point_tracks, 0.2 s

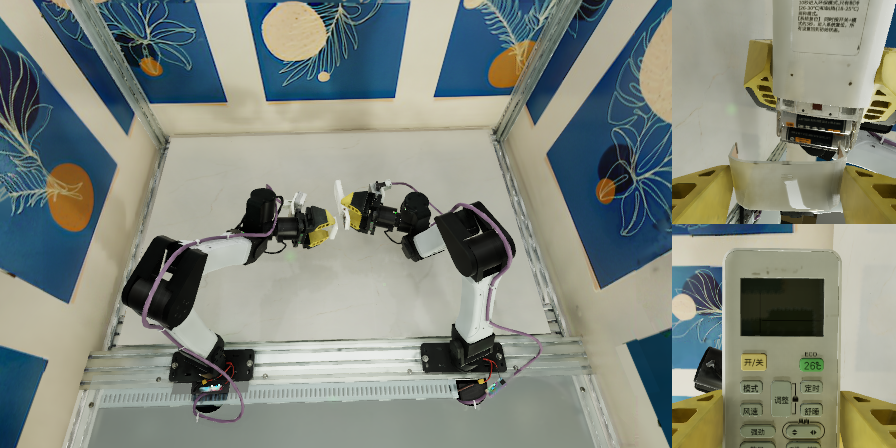R 22 -41 964, -97 -22 12, -1 51 86, 54. L -18 10 940, 95 -2 31, 24 -58 -78, 53. Camera 956, -1 -51 -86
0: (389.9, 218.3, 0.950)
1: (345.0, 200.3, 0.932)
2: (344.1, 215.8, 0.995)
10: (281.8, 228.9, 0.903)
11: (332.1, 219.4, 0.912)
12: (325.6, 235.7, 0.969)

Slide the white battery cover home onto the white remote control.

0: (389.9, 218.3, 0.949)
1: (344.7, 204.8, 0.950)
2: (344.3, 211.8, 0.978)
10: (281.5, 225.8, 0.894)
11: (330.5, 219.6, 0.914)
12: (328.1, 226.3, 0.940)
